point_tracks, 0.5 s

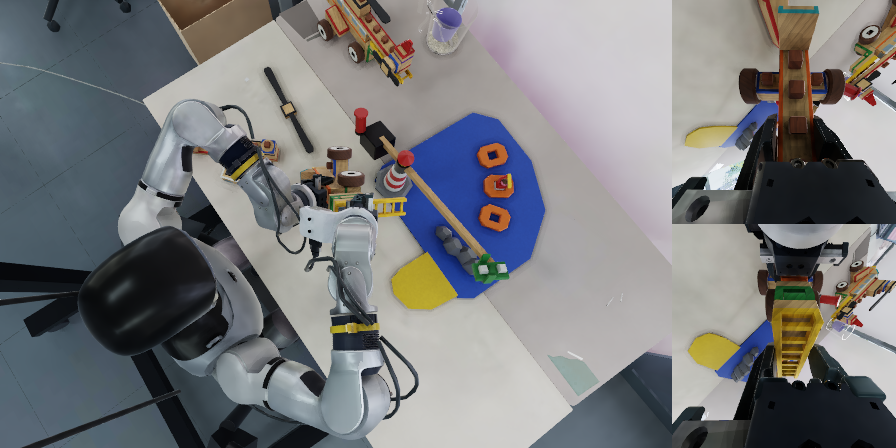R 46 -27 666, 14 -35 93, 2 -93 -35, 31. L -12 -73 771, 52 -30 80, 2 -93 -37, 31. Camera 900, 0 -19 -98
0: (356.6, 234.3, 0.555)
1: (362.1, 222.3, 0.675)
2: (363.4, 194.1, 0.657)
10: (293.4, 203.2, 0.675)
11: (330.0, 175.0, 0.761)
12: (329.7, 199.8, 0.780)

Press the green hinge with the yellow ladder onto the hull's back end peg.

0: (355.0, 234.3, 0.551)
1: (361.7, 213.0, 0.665)
2: (362.2, 202.0, 0.658)
10: (293.3, 203.2, 0.675)
11: (329.9, 182.7, 0.767)
12: (329.8, 192.4, 0.775)
